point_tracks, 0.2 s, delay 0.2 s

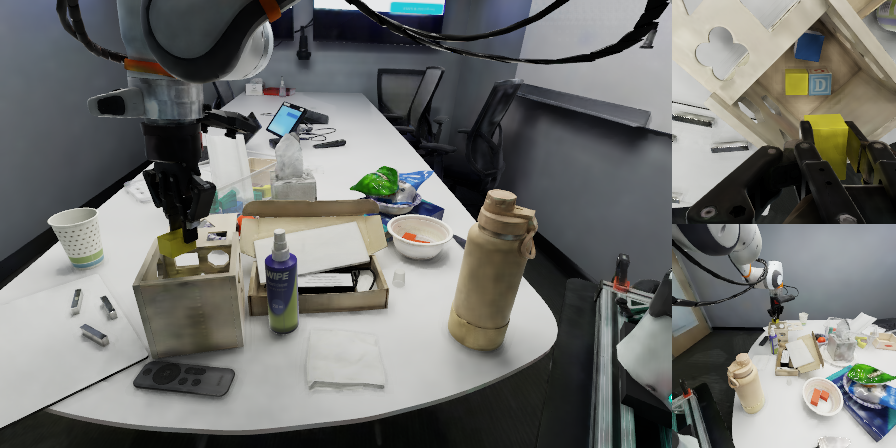R -232 11 546, -6 92 39, 84 26 -48, 28. Camera 449, 2 -89 -45
0: (174.9, 153.2, 0.499)
1: (174.2, 227.3, 0.558)
2: (194.3, 235.7, 0.535)

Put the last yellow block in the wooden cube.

0: (180.1, 213.7, 0.538)
1: (188.6, 277.6, 0.596)
2: (196.9, 281.4, 0.587)
